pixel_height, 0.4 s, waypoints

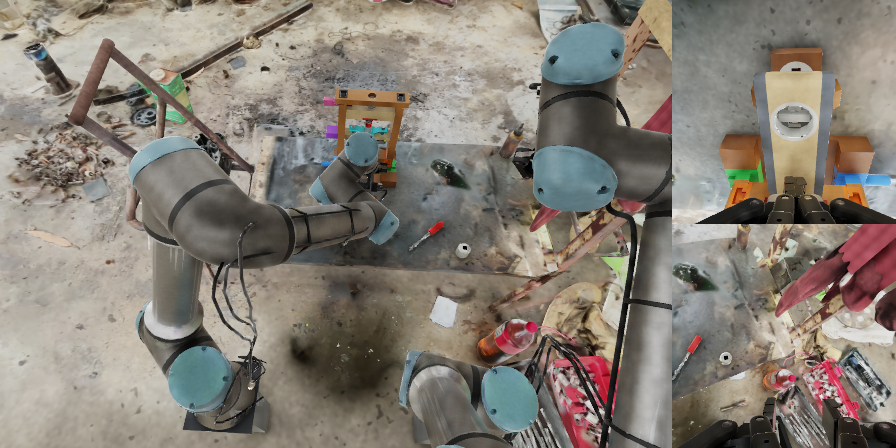R 400 516 419, 42 90 13, 84 -32 -44, 41. L 111 882 760, 12 85 52, -99 7 11, 2. Camera 1015, 2 84 54, 100 -2 0

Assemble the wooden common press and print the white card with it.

R556185499500500500499 L365172135500500500500
